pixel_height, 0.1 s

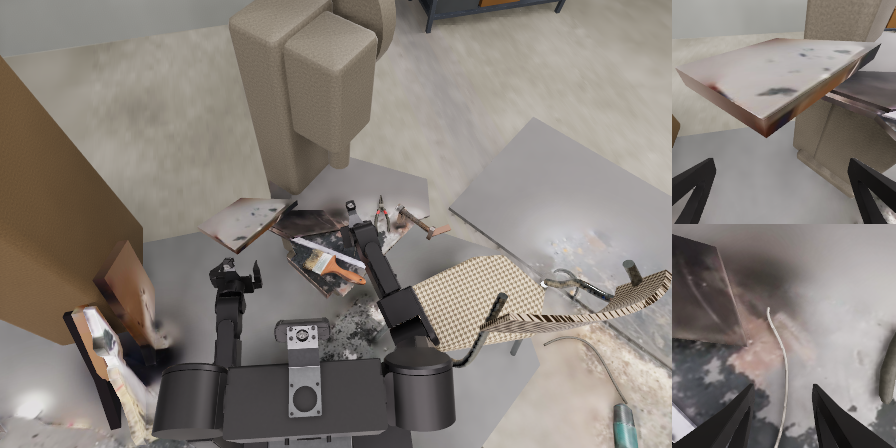R 51 1183 652, -15 86 49, 95 0 30, 43. L -301 1148 524, -4 38 92, 100 -1 5, 99. Camera 1205, 0 86 50, 100 0 0

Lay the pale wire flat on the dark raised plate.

R353235016500500500501 L240265056500500500499
